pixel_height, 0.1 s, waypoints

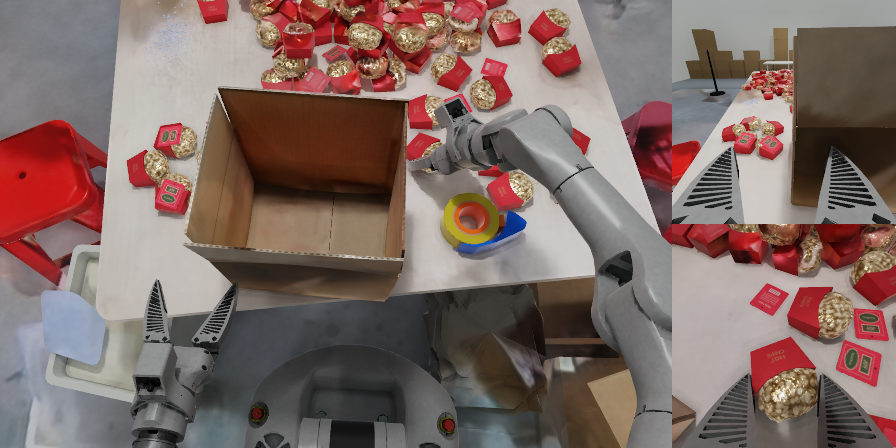R 189 960 528, -21 89 40, 89 1 46, 85. L -251 786 189, 2 35 94, 100 1 -3, 119. Camera 979, -2 93 36, 100 2 0

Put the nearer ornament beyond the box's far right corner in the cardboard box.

R430155023503500500463
